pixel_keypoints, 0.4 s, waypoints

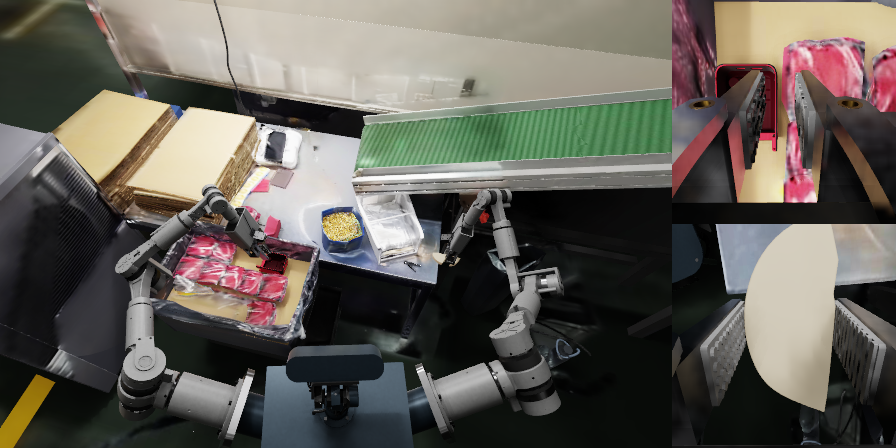R 408 129 1397, -14 65 75, 30 -70 65, 45. L -243 103 1297, 34 60 73, -23 80 -55, 16. Camera 1311, -1 -56 -83

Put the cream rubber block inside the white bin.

R588524478574555495582541481 L412515500428553498433536502
